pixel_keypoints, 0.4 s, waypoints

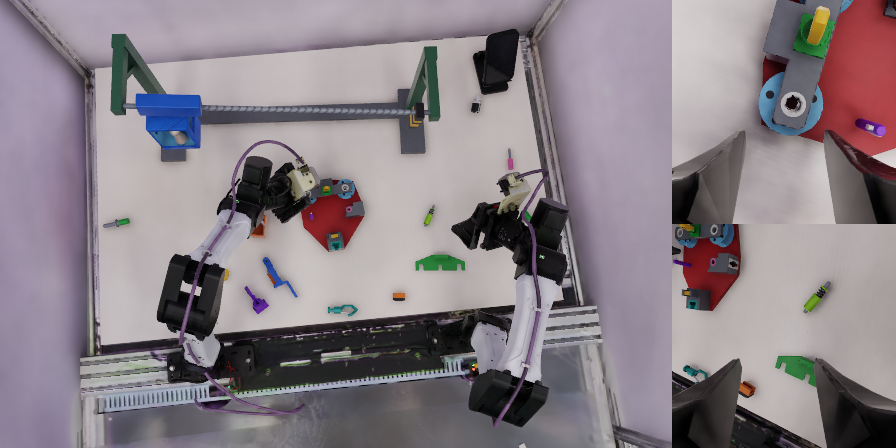R 281 1 1230, -54 -45 71, 83 -17 53, 57. L -94 -68 1391, 64 -19 74, 45 88 -16, 57. Camera 1391, 1 -19 -98

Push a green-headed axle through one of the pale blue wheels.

R673541500618505501641496499 L415472472460480473447440473
